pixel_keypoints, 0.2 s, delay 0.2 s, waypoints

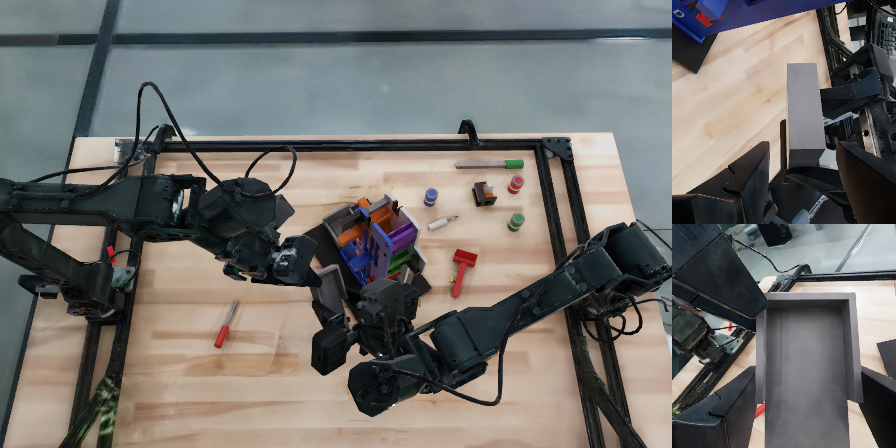R -4 114 813, -67 -41 62, 74 -31 60, 50. L -42 83 792, 72 46 52, 60 -6 -79, 35. Camera 1041, -1 -43 -90

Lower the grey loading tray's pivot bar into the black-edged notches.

R556679500489619516504608486 L408535507485590509465588504
